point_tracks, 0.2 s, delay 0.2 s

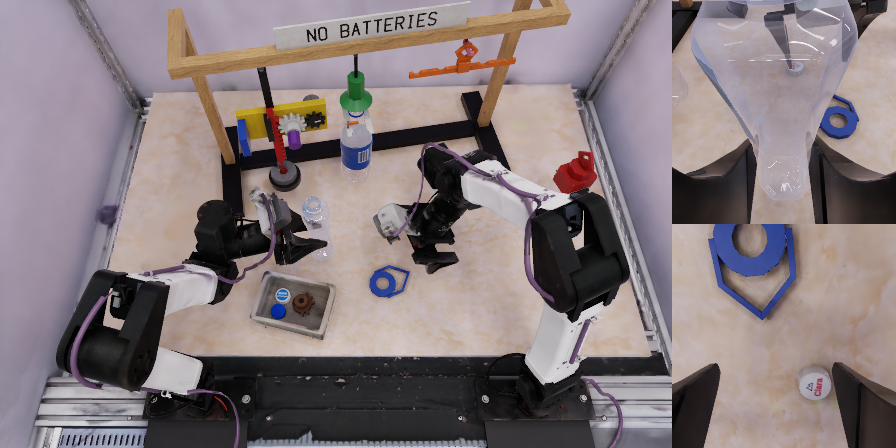R 172 56 995, -42 61 67, -30 -79 53, 82. L -33 18 921, 97 -21 15, 26 86 -45, 34. Camera 960, -4 -49 -87
0: (455.1, 214.8, 0.914)
1: (430.7, 272.6, 0.968)
2: (411.0, 231.2, 1.022)
10: (255.3, 247.5, 0.903)
11: (321.9, 246.2, 0.909)
12: (315.0, 221.5, 0.933)

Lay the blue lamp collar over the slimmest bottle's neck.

0: (457.2, 221.4, 0.923)
1: (422.4, 278.8, 0.953)
2: (399.0, 236.5, 1.001)
10: (255.3, 247.6, 0.903)
11: (319.7, 238.4, 0.917)
12: (317.1, 229.2, 0.926)
